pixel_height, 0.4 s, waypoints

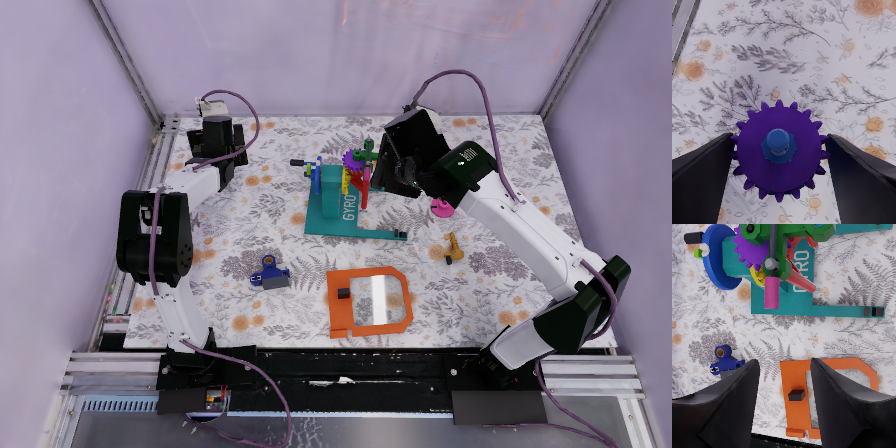R 85 679 503, -23 71 67, 94 35 -5, 40. L -308 841 710, -30 51 81, 95 10 28, 67. Camera 965, -1 86 51, 100 1 0

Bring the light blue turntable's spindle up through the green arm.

R384181286500500500501 L211186089451503522459
